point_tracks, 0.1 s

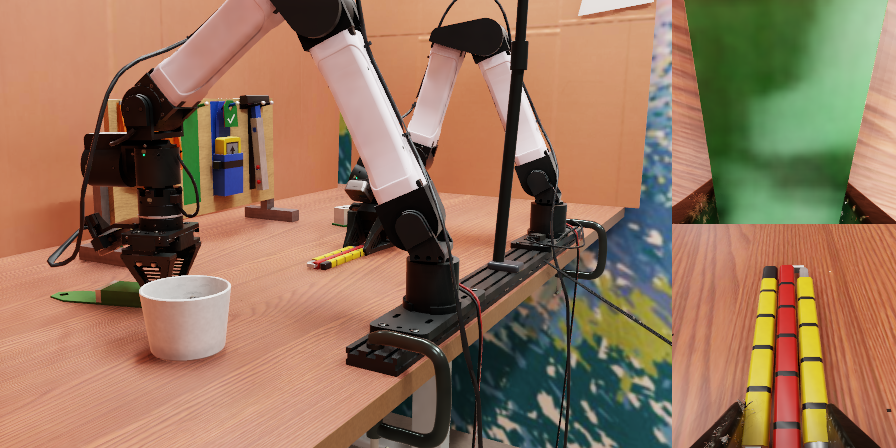R 37 41 1194, -49 58 -65, -84 -10 54, 39. L -230 91 908, 0 98 18, 21 -17 96, 48. Camera 277, 0 -98 -19
0: (386.8, 208.8, 1.272)
1: (371.5, 249.4, 1.178)
2: (343.1, 245.6, 1.209)
10: (160.5, 203.6, 0.886)
11: (176.0, 285.4, 0.940)
12: (153.1, 299.0, 0.875)

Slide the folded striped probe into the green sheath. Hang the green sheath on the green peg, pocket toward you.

0: (387.4, 209.0, 1.273)
1: (369.9, 250.0, 1.182)
2: (345.5, 246.7, 1.210)
10: (160.5, 203.6, 0.887)
11: (174.1, 286.5, 0.935)
12: (155.2, 297.7, 0.881)
